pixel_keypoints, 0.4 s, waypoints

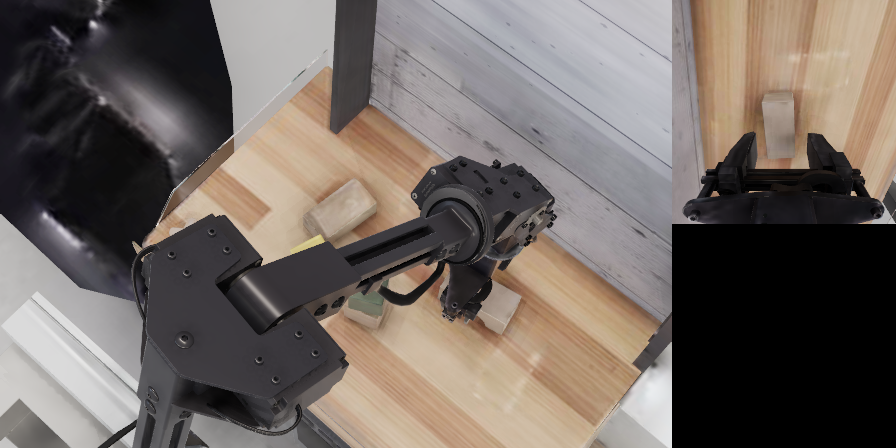R 112 46 881, -1 40 92, -57 75 -33, 47. Camera 877, 0 -40 -92

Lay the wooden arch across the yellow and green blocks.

R663519535664554531623659529
